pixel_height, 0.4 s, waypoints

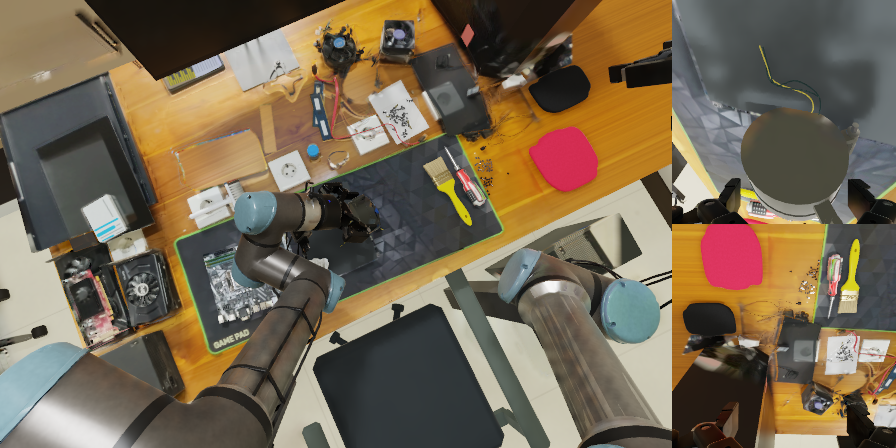R 438 472 317, -19 89 42, -91 0 -42, 88. L 69 823 166, 71 69 15, -42 24 87, 88. Camera 895, 0 99 16, 100 0 0

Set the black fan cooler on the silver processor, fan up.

L356206143
